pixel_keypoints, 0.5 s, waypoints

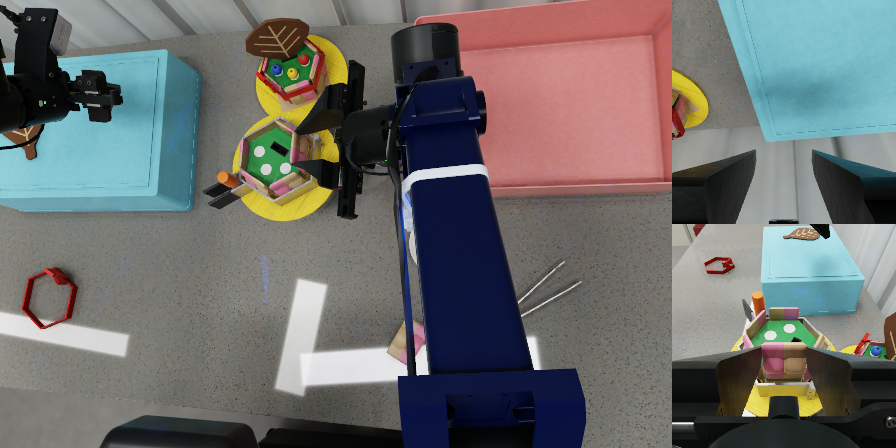R -41 -91 575, -75 2 66, 8 -99 12, 38. L -318 -181 649, 25 -36 90, -97 -12 21, 44. Camera 726, -21 -13 -97

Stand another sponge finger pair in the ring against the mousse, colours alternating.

R547373534467404533469380525 L193318500247298499285303501
